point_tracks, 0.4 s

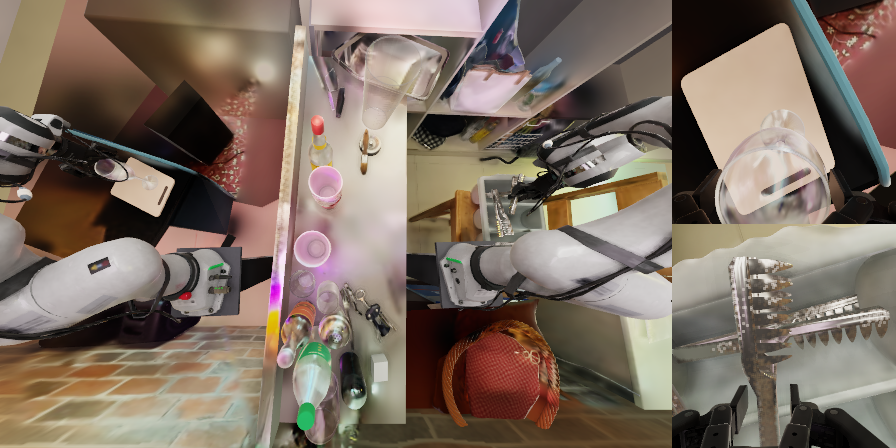R 822 -119 862, -7 31 95, 96 27 -1, 40. L -890 -221 751, -3 14 99, 73 -67 12, 89. Camera 905, 3 -14 -99
0: (544.6, 184.9, 0.748)
1: (508.7, 196.3, 0.863)
2: (521.5, 199.8, 0.862)
10: (72.7, 153.3, 0.633)
11: (125.1, 160.1, 0.758)
12: (101.3, 177.5, 0.745)

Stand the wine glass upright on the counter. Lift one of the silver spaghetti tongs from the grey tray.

0: (544.6, 184.9, 0.748)
1: (509.2, 196.4, 0.862)
2: (521.1, 199.7, 0.861)
10: (72.5, 153.4, 0.632)
11: (124.7, 160.4, 0.757)
12: (101.6, 177.3, 0.744)
